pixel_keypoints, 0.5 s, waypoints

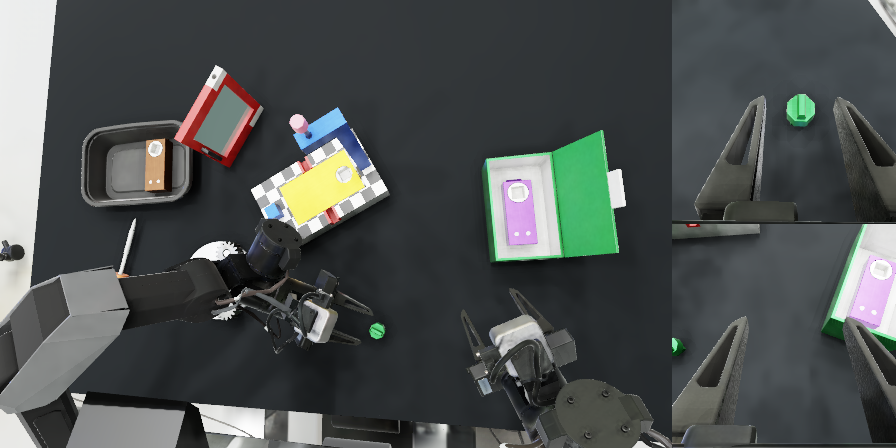R 183 99 519, -20 -66 72, 89 -43 -15, 55. L 34 149 651, 88 38 27, -39 92 -1, 39. Camera 730, -22 -11 -97

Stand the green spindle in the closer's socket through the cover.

R709771500622645501686605499 L470617565530681561545635561
